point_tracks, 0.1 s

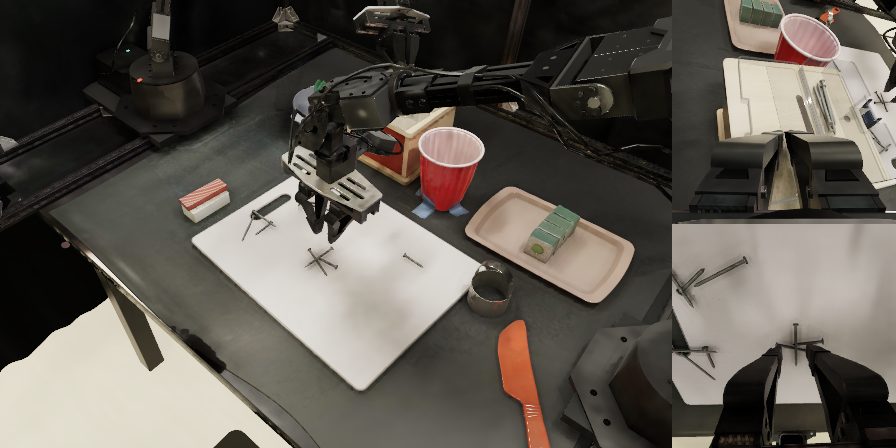R -15 12 793, -3 70 72, 72 51 -47, 21. L 120 -258 951, 24 96 -14, -79 11 -60, 0. Camera 619, 0 -70 -71
0: (327.3, 168.7, 0.707)
1: (315.6, 225.1, 0.802)
2: (335.9, 239.8, 0.783)
10: (387.4, 13.3, 0.968)
11: (400.7, 75.6, 0.945)
12: (408.9, 76.2, 0.957)

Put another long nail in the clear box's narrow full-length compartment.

0: (327.8, 182.7, 0.721)
1: (318.4, 237.8, 0.816)
2: (338.4, 252.0, 0.796)
10: (386.3, 17.3, 0.971)
11: (398.2, 80.0, 0.949)
12: (406.4, 80.7, 0.961)
